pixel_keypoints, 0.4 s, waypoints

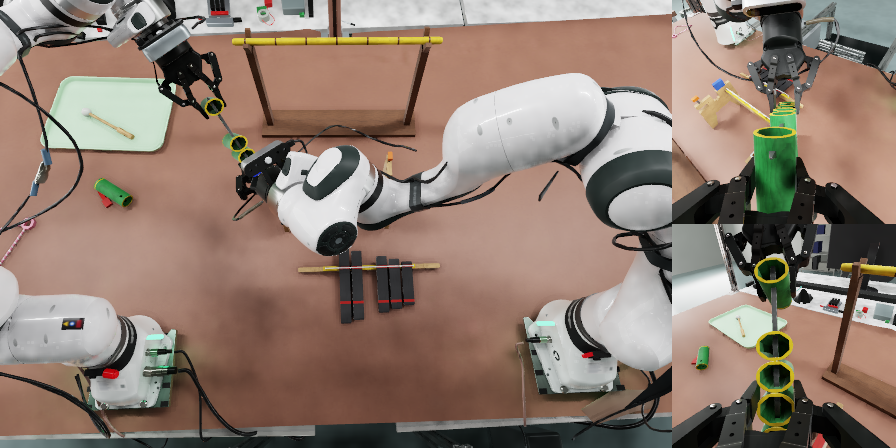R -185 -133 879, -53 -46 72, 79 -57 22, 39. L -262 -248 853, 48 71 52, -78 61 -12, 40. Camera 1039, -2 -36 -93

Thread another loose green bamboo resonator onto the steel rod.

R438442501412415507419407497 L342254503376335505384327500
